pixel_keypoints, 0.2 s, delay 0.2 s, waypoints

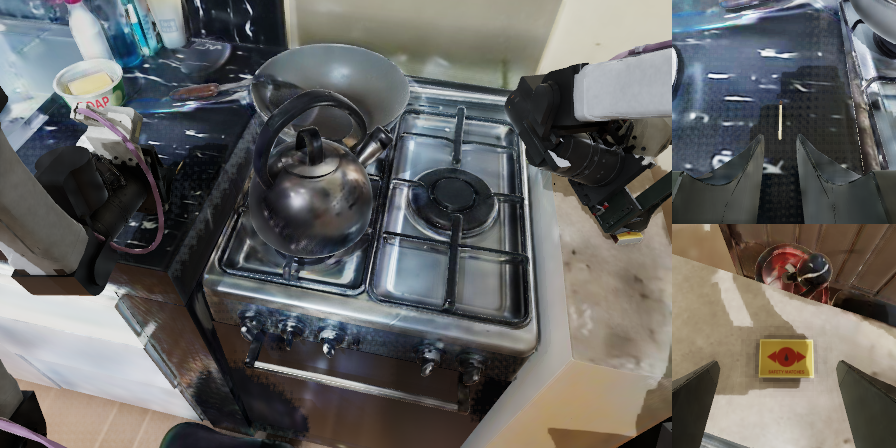R 401 -35 656, 89 19 41, 12 77 -63, 87. L -270 -83 733, 17 -66 73, 99 12 -12, 24. Camera 549, -2 -63 -77

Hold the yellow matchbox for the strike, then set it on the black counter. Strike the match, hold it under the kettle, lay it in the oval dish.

R731439506774427502814511499 L293484504342412501319407500
